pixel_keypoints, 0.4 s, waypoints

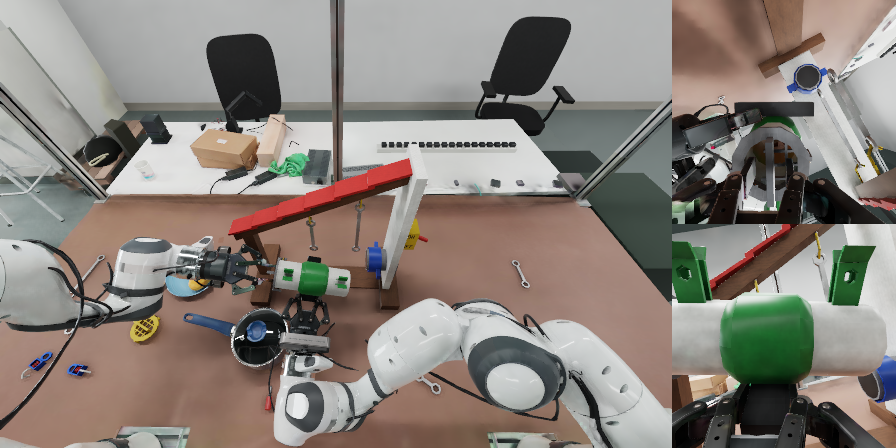R -78 197 775, 9 -86 50, 97 18 14, 41. L -183 134 721, 98 16 14, 12 -97 22, 32. Camera 930, 0 -63 -78

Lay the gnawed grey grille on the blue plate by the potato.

R468663500470597503477600496 L391563500436561500434584502
